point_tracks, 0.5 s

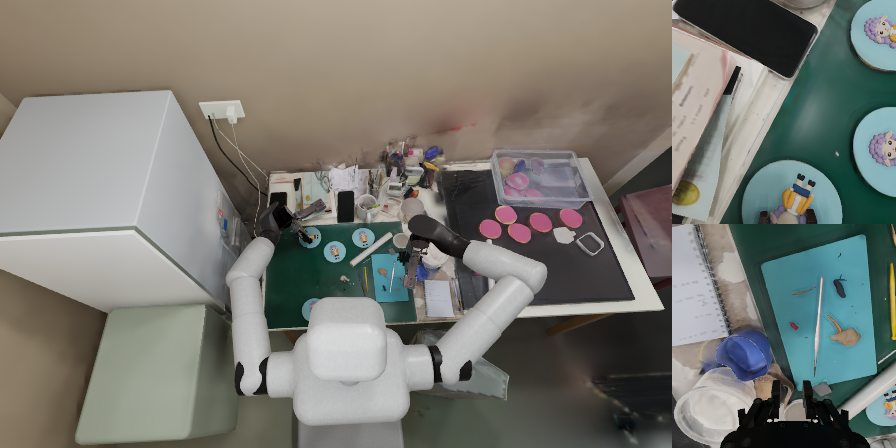R 275 150 1317, 1 47 88, -97 -19 12, 21. L -126 52 1502, 31 29 90, 53 74 -42, 38. Camera 1364, -2 -48 -88
0: (413.5, 250.5, 1.211)
1: (413.1, 264.3, 1.315)
2: (402.4, 262.2, 1.319)
10: (295.5, 228.3, 1.394)
11: (310.4, 240.9, 1.490)
12: (303.8, 230.9, 1.514)

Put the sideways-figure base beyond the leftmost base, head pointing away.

0: (413.6, 250.4, 1.211)
1: (413.1, 264.3, 1.314)
2: (402.5, 262.1, 1.319)
10: (295.6, 228.3, 1.395)
11: (309.7, 239.9, 1.494)
12: (304.6, 232.1, 1.513)
